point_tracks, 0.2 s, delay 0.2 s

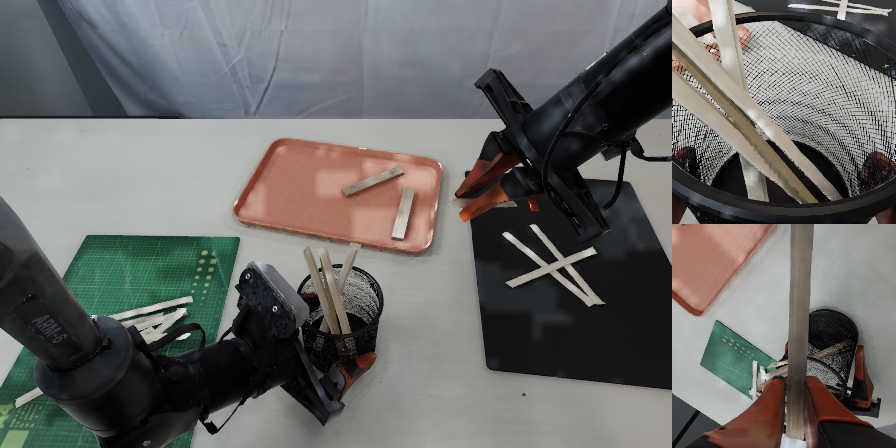R 131 -25 425, -54 50 67, 40 86 -32, 6. L 0 120 508, 72 -11 68, 61 57 -56, 86. Camera 483, -1 -70 -72
0: (595.4, 111.6, 0.345)
1: (469.9, 186.1, 0.430)
2: (483.6, 209.1, 0.421)
10: (242.9, 366.4, 0.426)
11: (366.6, 366.4, 0.478)
12: (308.4, 300.1, 0.537)

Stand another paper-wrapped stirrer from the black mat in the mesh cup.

0: (503.8, 95.1, 0.327)
1: (362.4, 160.5, 0.385)
2: (362.7, 175.6, 0.371)
10: (242.9, 366.3, 0.426)
11: (364.3, 363.7, 0.480)
12: (310.2, 302.0, 0.535)
